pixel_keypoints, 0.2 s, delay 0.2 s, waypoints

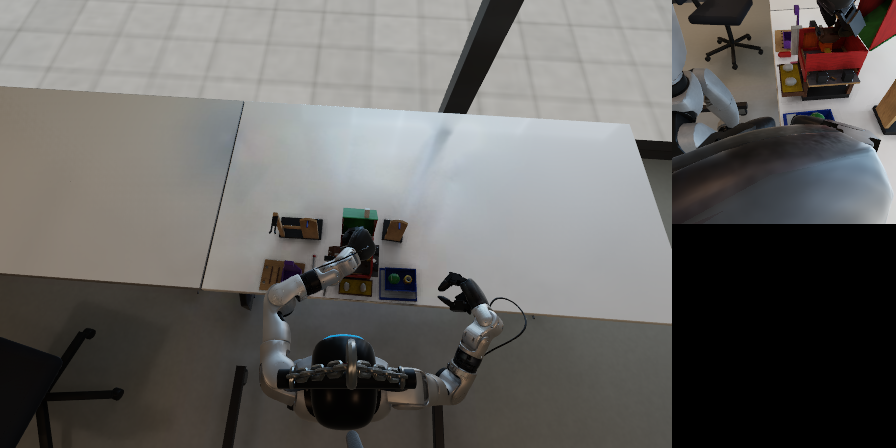R 294 196 958, -86 8 50, 16 -90 41, 13, tips -29 72 132, -26 89 124, -56 39 53. L 47 69 1050, -31 15 94, 89 -31 34, 22, tips 29 68 127, 29 96 124, 58 42 50. Camera 1137, 0 -40 -92

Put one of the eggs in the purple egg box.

R650604499604614498604593502t500501500i500499500 L537547449531544457514551458t500499500i500500500
